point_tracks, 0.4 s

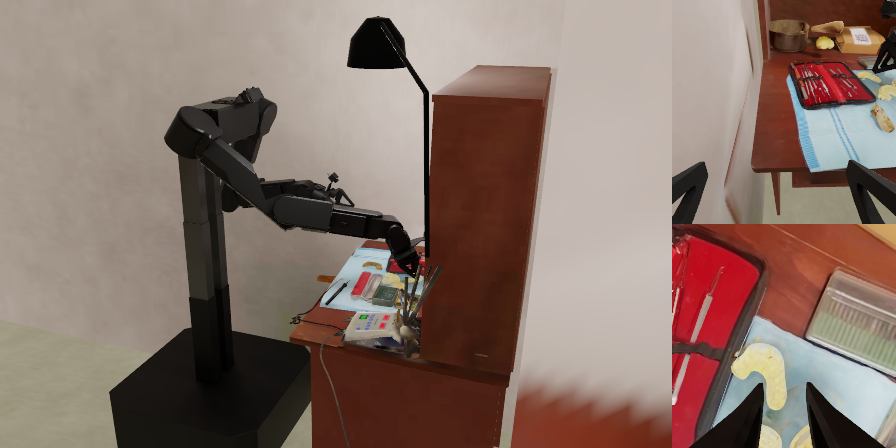R 239 150 1831, 42 82 38, 17 34 -93, 31. L 40 -52 2125, 88 44 -16, -33 34 -88, 100. Camera 804, 0 -94 -34
0: (398.2, 241.0, 1.785)
1: (410.7, 269.0, 1.854)
2: (415.4, 275.9, 1.807)
10: (317.7, 195.4, 2.145)
11: (341.7, 215.1, 2.072)
12: (352.2, 204.5, 2.177)

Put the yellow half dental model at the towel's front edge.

0: (396.9, 246.8, 1.794)
1: (408.6, 274.6, 1.865)
2: (413.4, 281.8, 1.817)
10: (317.7, 195.3, 2.144)
11: (341.7, 215.1, 2.072)
12: (352.2, 204.5, 2.177)
